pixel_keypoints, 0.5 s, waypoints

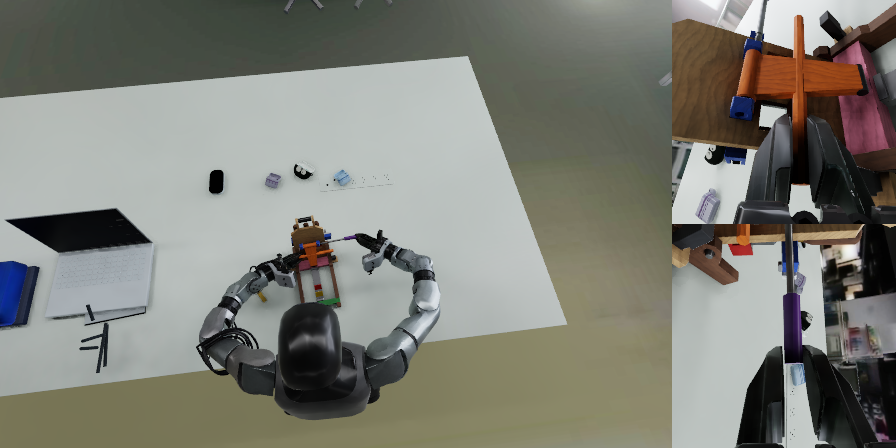R 73 42 1046, -80 -37 47, -7 -72 -69, 12. L -118 106 1054, 78 -40 49, 13 86 50, 9. Camera 1083, 0 -38 -93

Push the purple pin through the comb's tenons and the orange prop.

R552540492519518485519512492 L432575501465552498463545502
